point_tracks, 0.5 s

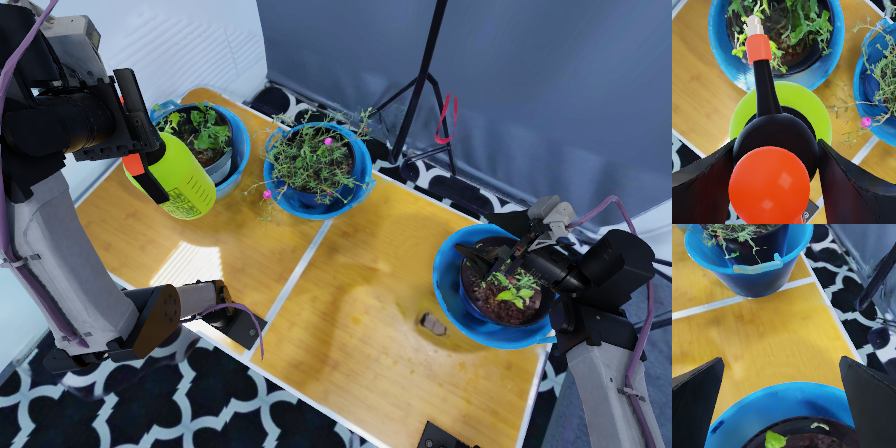R 259 14 598, -67 -59 46, 73 -61 29, 87. L -304 -131 489, -12 -40 91, 98 -16 6, 58. Camera 806, 0 -40 -92
0: (539.2, 274.6, 0.544)
1: (458.6, 250.2, 0.583)
2: (494.1, 214.1, 0.614)
10: (88.7, 153.1, 0.380)
11: (160.2, 133.0, 0.491)
12: (107.1, 140.5, 0.486)

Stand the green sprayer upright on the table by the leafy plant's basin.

0: (539.2, 274.6, 0.544)
1: (458.7, 250.2, 0.583)
2: (494.0, 214.2, 0.614)
10: (51.1, 168.3, 0.374)
11: (101.0, 142.1, 0.480)
12: (75.0, 150.0, 0.474)
